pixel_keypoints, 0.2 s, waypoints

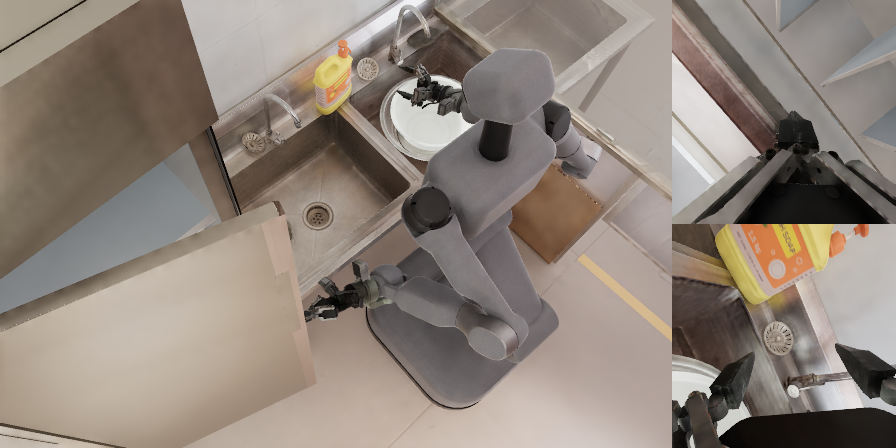R 211 -486 1941, -76 -42 49, 1 -77 -64, 87. L -114 255 1495, -86 32 -40, -48 -24 84, 0. Camera 1673, 0 -41 -91

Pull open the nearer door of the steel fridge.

R604294495570303491576253492 L503641490461664491464668491
